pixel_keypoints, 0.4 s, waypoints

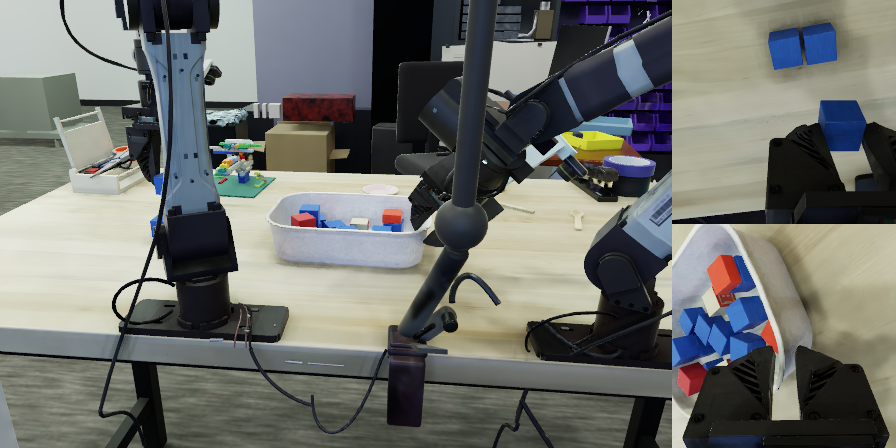R 132 13 786, -25 44 86, 61 76 -21, 17. L -273 -76 853, 0 94 34, 96 10 -27, 30. Camera 349, 0 -93 -36

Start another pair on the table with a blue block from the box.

R623454500581501499594525501 L299358487318469497297467485
